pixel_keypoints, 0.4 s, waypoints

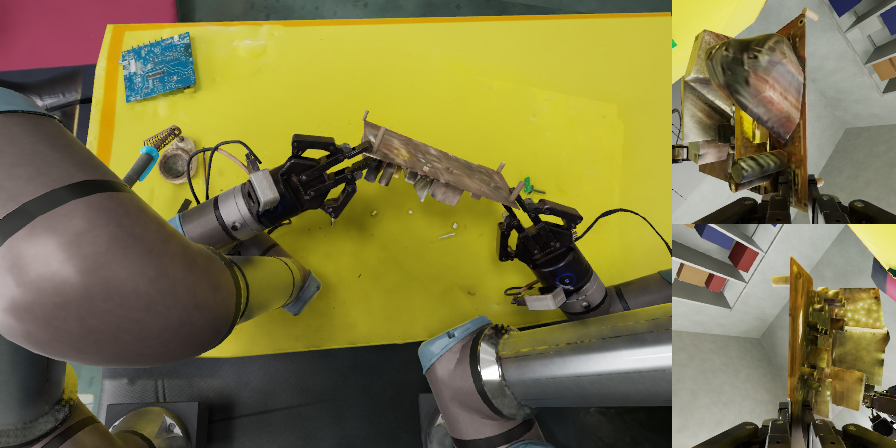R 260 -35 559, -66 -70 -27, -74 52 43, 13. L 41 -96 520, 90 -40 -16, -43 -79 -45, 16. Camera 748, 2 -27 -96

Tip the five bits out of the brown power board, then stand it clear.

R715547517672458575662471555 L462449524530387590536406565
